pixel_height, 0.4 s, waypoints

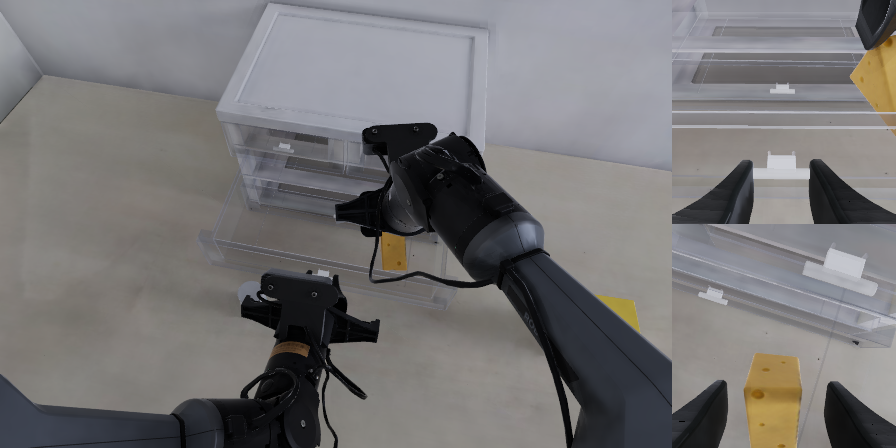R 80 482 307, -1 92 40, 100 -1 6, 52. L -20 525 232, 16 48 87, 98 1 -18, 29. Camera 634, 0 85 53, 100 0 0

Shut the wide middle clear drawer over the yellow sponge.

R457214206504498500501 L328253110500500500494
